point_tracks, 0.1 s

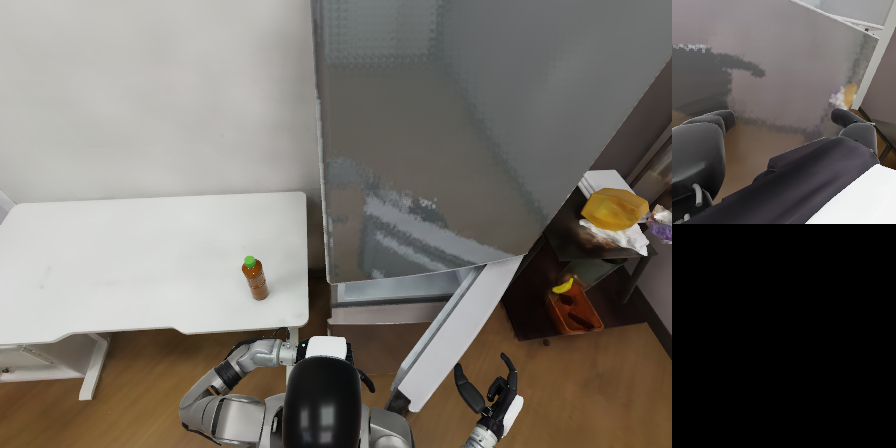R 374 359 888, -16 -77 62, 97 -24 -5, 101, tips -2 50 197, 2 171 199, -6 101 122, -28 105 122, -47 110 119. L 32 394 807, 58 81 11, 76 -48 -43, 101, tips 19 48 197, 23 168 201, 23 99 124, 44 101 121, 65 103 122. Camera 1087, 1 -62 -78
0: (504.6, 417.6, 0.813)
1: (459.6, 370.2, 0.890)
2: (506.7, 359.9, 0.885)
3: (-0.002, 0.050, 0.197)
4: (0.002, 0.171, 0.199)
5: (-0.006, 0.101, 0.122)
6: (-0.028, 0.105, 0.122)
7: (-0.047, 0.110, 0.119)
10: (319.7, 354.7, 0.793)
11: (370.9, 387.1, 0.781)
12: (330.2, 401.3, 0.833)
13: (0.019, 0.048, 0.197)
14: (0.023, 0.168, 0.201)
15: (0.023, 0.099, 0.124)
16: (0.044, 0.101, 0.121)
17: (0.065, 0.103, 0.122)

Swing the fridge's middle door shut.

0: (492.6, 407.4, 0.831)
1: (447.5, 363.5, 0.902)
2: (492.6, 350.4, 0.900)
10: (304.1, 346.9, 0.805)
11: (357.2, 373.3, 0.792)
12: (318.5, 397.8, 0.827)
